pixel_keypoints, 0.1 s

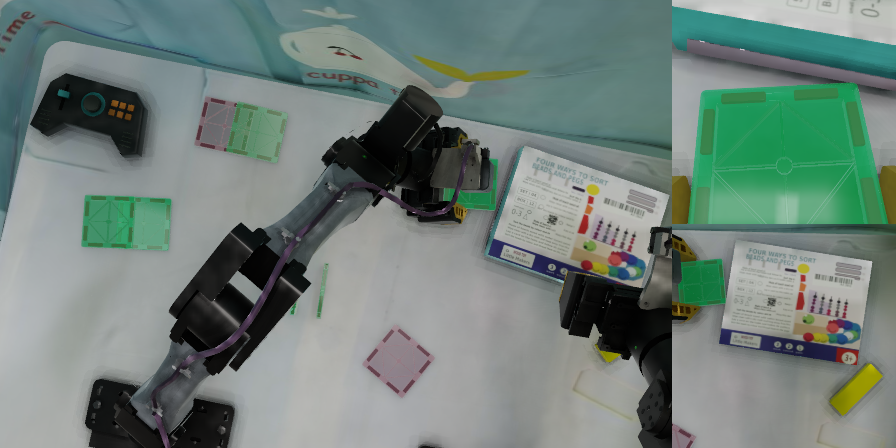R 304 69 783, 9 -38 92, 99 17 -3, 93. L 178 -61 1082, 75 14 64, -9 99 -11, 74. Camera 1087, 1 -9 -100

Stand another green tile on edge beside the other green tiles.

R830692500 L561428452625476460617387459
